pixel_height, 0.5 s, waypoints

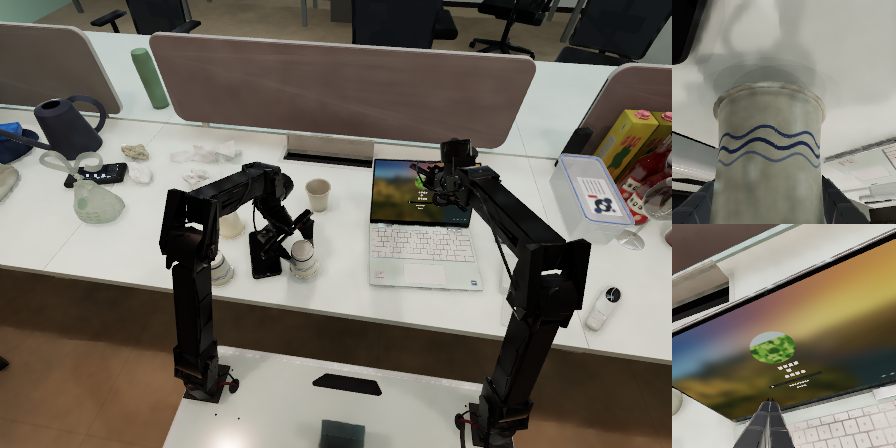R 255 618 679, -2 67 74, 88 37 -31, 0. L -87 733 530, 44 85 -29, 63 -7 77, 61. Camera 810, 0 76 65, 100 0 0

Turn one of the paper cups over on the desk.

R433183192500500500500 L303261056490496500526
